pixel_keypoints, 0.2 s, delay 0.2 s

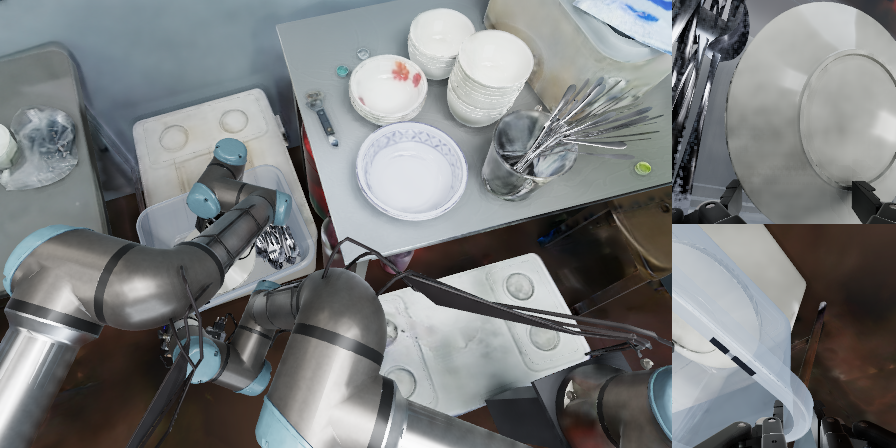R -394 210 1029, -49 -11 86, -35 93 -8, 26. L -331 15 1226, -29 60 75, -69 41 -60, 88. Camera 756, 0 -39 -92

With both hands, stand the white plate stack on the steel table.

R345654500338624499335637501 L387470498371526496397499496
